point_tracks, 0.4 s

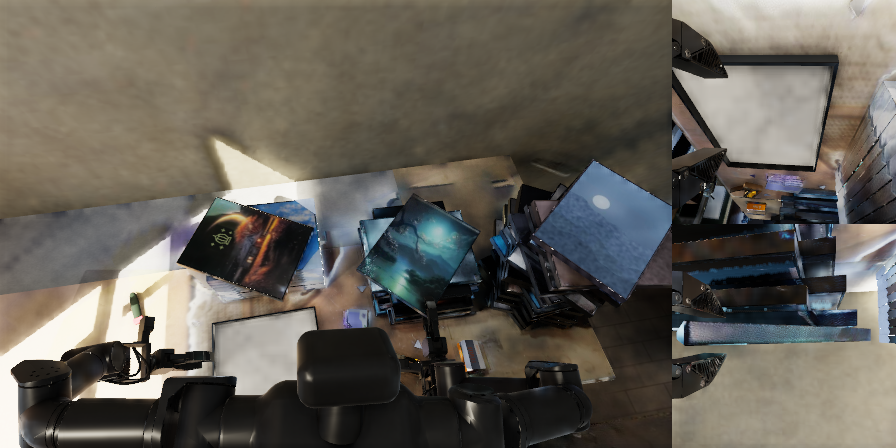R 281 241 1184, -3 -88 48, 1 -48 -88, 39. L -396 420 1181, 73 21 65, 66 -46 -59, 75. Camera 1349, 1 -48 -88
0: (433.1, 341.9, 1.127)
1: (425.1, 304.9, 1.210)
2: (429.3, 299.1, 1.158)
10: (167.7, 361.6, 1.103)
11: (214.6, 356.7, 1.153)
12: (200.2, 364.6, 1.209)

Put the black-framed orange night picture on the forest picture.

0: (438.3, 367.4, 1.092)
1: (429.6, 327.6, 1.177)
2: (434.2, 322.4, 1.123)
10: (167.6, 361.6, 1.103)
11: (214.6, 356.6, 1.153)
12: (200.1, 364.7, 1.209)
